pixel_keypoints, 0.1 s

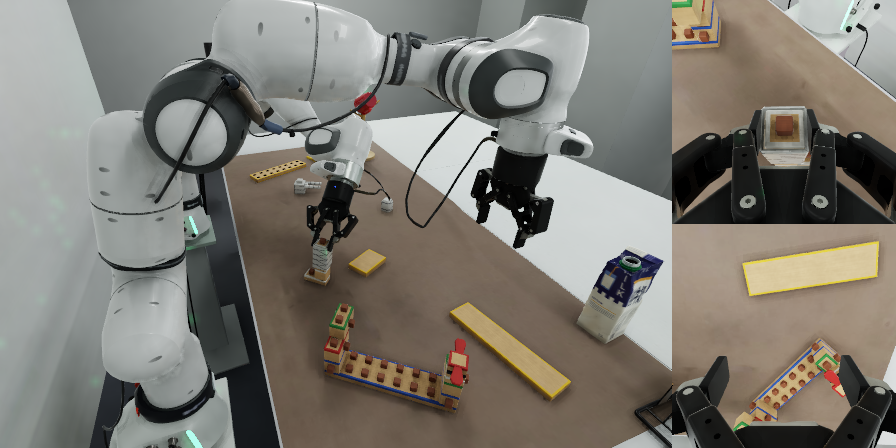R 299 20 665, -1 85 53, 39 49 -78, 87. L -34 53 906, -29 94 -19, -92 -22 33, 40. Camera 647, 0 -85 -53

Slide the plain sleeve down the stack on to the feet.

R678426500640494503685540497 L500474509483539503489541518
